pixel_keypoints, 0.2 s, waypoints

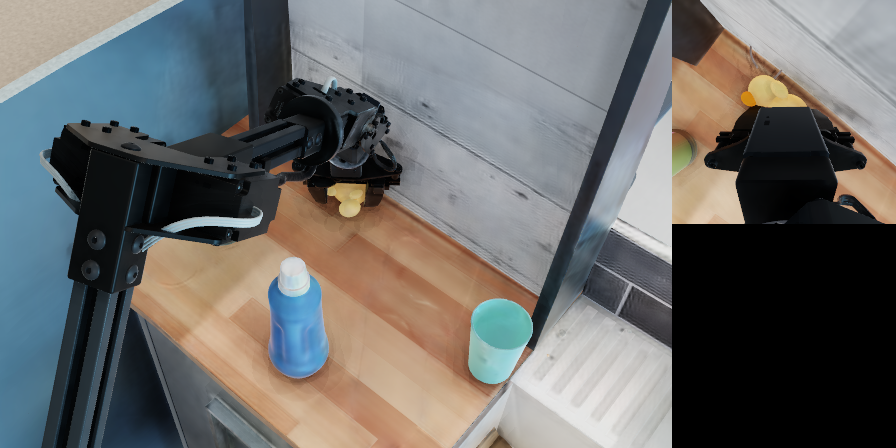R 10 -31 784, 2 36 93, 100 4 -3, 36. Camera 610, 0 -63 -77

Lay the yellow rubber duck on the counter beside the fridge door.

R504341463479435468533439468
